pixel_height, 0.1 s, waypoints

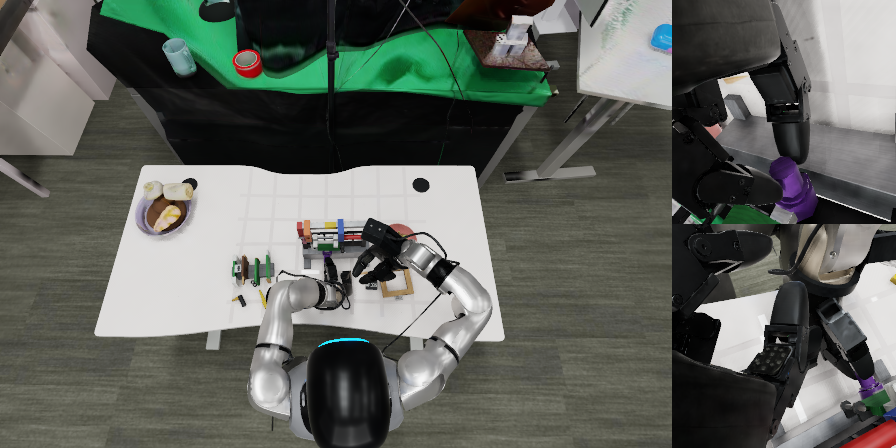R 44 875 257, -71 27 -65, -33 69 64, 22, tips -8 72 127, 1 104 125, -44 50 62. L -41 1000 343, -11 0 99, 8 -100 1, 17, tips -14 -76 124, -12 -101 124, -52 -47 58. Camera 1077, -2 91 42, 100 2 0

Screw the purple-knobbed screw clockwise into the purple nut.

R360278202501501500505t500501500i500499500 L327260078502501503483i500500500
